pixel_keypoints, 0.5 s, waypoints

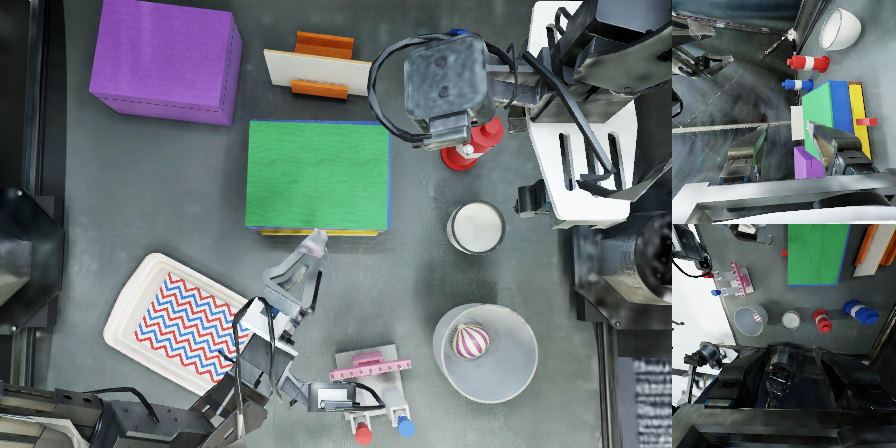R 157 -51 392, -1 25 97, 2 -97 25, 62. L -19 24 501, 54 -80 27, -4 30 95, 60. Camera 700, 3 -8 -100

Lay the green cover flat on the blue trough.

R762297500687483498680342501 L414680460482545469481514454
